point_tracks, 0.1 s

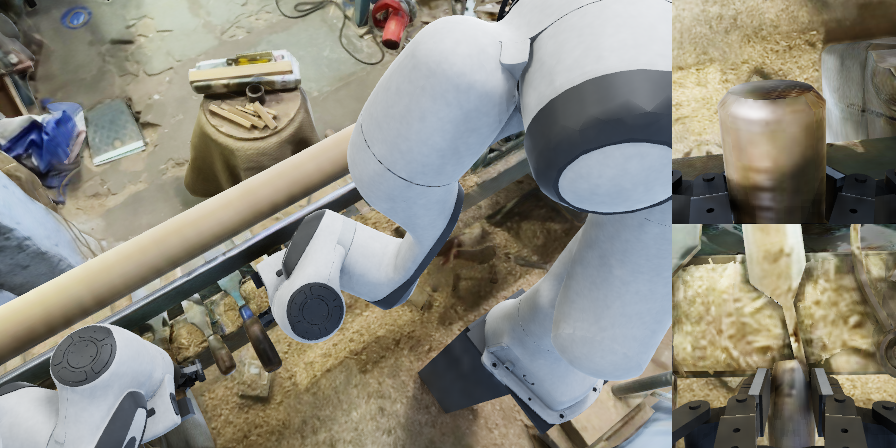R -87 145 865, -19 12 97, 85 -47 23, 24. L -277 289 799, 1 44 90, -89 40 -19, 12. Camera 865, -1 -44 -90
0: (297.0, 303.5, 0.748)
1: (280.0, 306.6, 0.860)
2: (300.5, 294.7, 0.870)
10: (152.9, 380.0, 0.692)
11: (169.4, 393.4, 0.796)
12: (186.7, 384.9, 0.802)

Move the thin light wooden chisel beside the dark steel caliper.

0: (297.4, 303.6, 0.749)
1: (278.0, 308.2, 0.859)
2: (303.3, 293.5, 0.872)
10: (153.5, 380.0, 0.692)
11: (159.6, 398.9, 0.793)
12: (197.2, 380.0, 0.806)
